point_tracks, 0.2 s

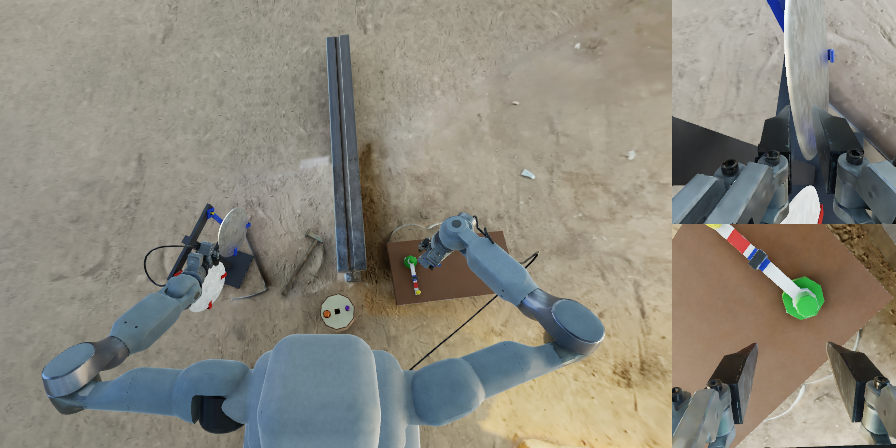R 330 117 1253, -5 30 95, -76 -63 16, 48. L -468 85 1329, 2 -41 91, 96 25 9, 14. Camera 1516, -1 -36 -93
0: (436.4, 248.1, 1.139)
1: (433.0, 261.7, 1.248)
2: (418.3, 249.8, 1.259)
10: (204.7, 261.4, 1.220)
11: (220.6, 246.7, 1.331)
12: (211.9, 244.6, 1.328)

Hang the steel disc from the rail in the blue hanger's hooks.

0: (436.4, 248.0, 1.139)
1: (433.1, 261.7, 1.248)
2: (418.2, 249.7, 1.259)
10: (211.5, 267.0, 1.197)
11: (227.7, 251.8, 1.308)
12: (218.6, 249.5, 1.305)
